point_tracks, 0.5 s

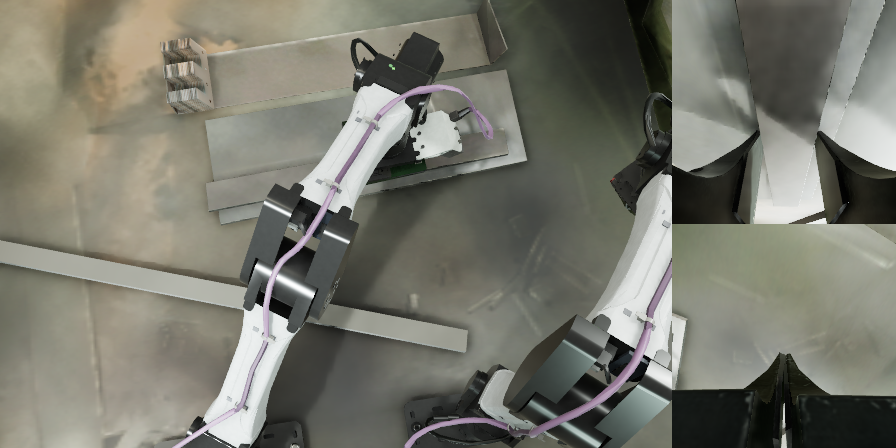R 382 -28 922, 34 4 94, 55 80 -23, 0. L 31 -83 1068, -2 27 96, 20 94 -26, 43. Camera 1027, 0 -27 -96
0: (641.1, 194.7, 0.809)
1: (631.0, 195.6, 0.924)
2: (641.1, 208.2, 0.920)
10: (360.9, 135.8, 0.952)
11: (361.4, 187.3, 1.060)
12: (352.4, 148.1, 1.076)

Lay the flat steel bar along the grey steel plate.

0: (641.1, 194.7, 0.809)
1: (630.8, 195.3, 0.925)
2: (641.5, 208.5, 0.920)
10: (360.5, 134.2, 0.949)
11: (362.8, 193.6, 1.053)
12: (350.4, 138.8, 1.076)
